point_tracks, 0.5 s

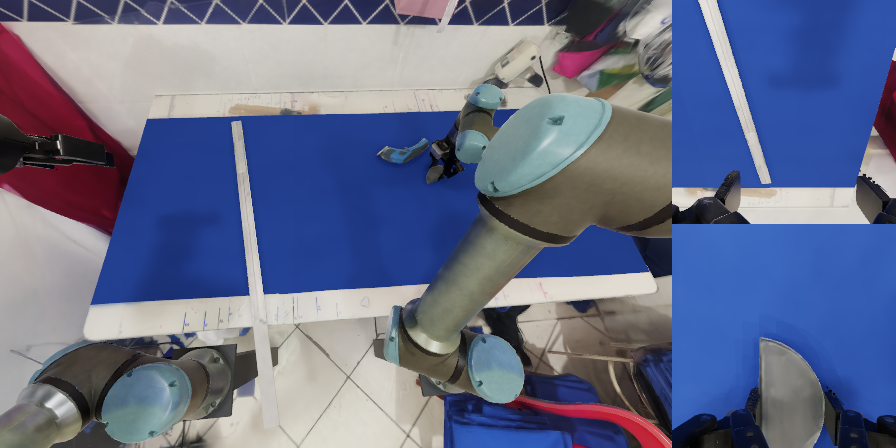R 366 -190 913, -4 41 91, -46 -82 34, 49. L -416 -102 414, -7 -6 100, -100 5 -6, 88. Camera 763, 4 -41 -91
0: (452.7, 149.0, 0.803)
1: (443.1, 178.7, 0.901)
2: (431.7, 164.3, 0.925)
10: (-13.6, 142.4, 0.295)
11: (47.2, 162.7, 0.411)
12: (116.8, 160.7, 0.418)

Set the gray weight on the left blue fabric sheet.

0: (455.0, 139.9, 0.773)
1: (441.4, 167.5, 0.877)
2: (436.4, 161.4, 0.887)
